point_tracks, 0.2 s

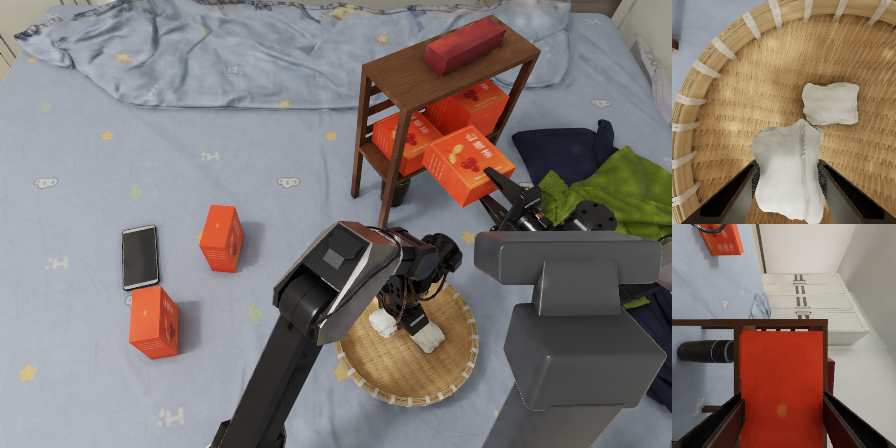R 257 -69 740, -53 -72 45, 2 -54 -84, 49. L 107 177 832, -6 50 86, 61 70 -37, 44. Camera 876, 2 -53 -85
0: (537.7, 234.9, 0.686)
1: (479.9, 196.0, 0.769)
2: (492.3, 171.0, 0.711)
10: (403.4, 293.2, 0.729)
11: (402.5, 328.9, 0.821)
12: (380.7, 303.1, 0.844)

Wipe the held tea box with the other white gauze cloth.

0: (537.0, 235.8, 0.690)
1: (483.3, 190.0, 0.756)
2: (487.6, 180.9, 0.735)
10: (402.5, 298.2, 0.746)
11: (393.9, 323.8, 0.846)
12: (387.2, 315.9, 0.853)
